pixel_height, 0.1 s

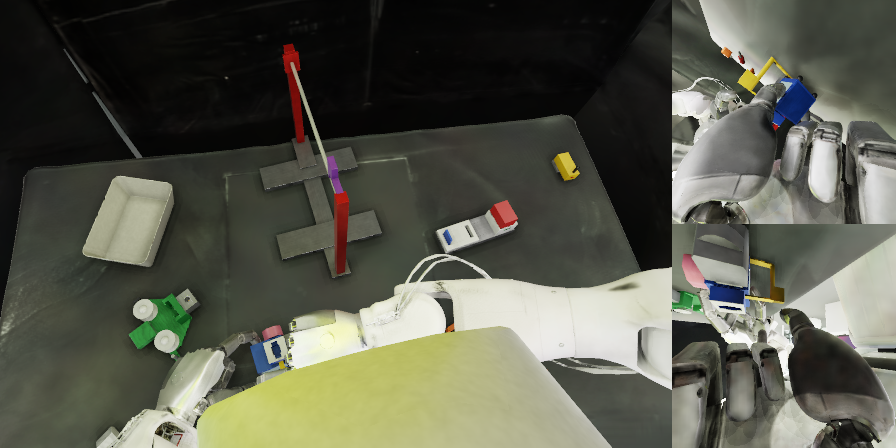R -76 703 61, -50 84 -21, 86 46 -21, 36, tips -52 -73 199, -48 -119 199, -27 -77 97, -7 -79 92, 11 -86 82. L -130 769 97, 66 71 26, -37 0 93, 41, tips -51 69 197, -52 123 197, -27 78 98, -5 80 94, 13 86 84. Camera 800, 0 91 42, 100 0 0

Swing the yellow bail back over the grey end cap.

R295388076523472493499r500500500 L259363031500500500459t500500500i500500500r500500500
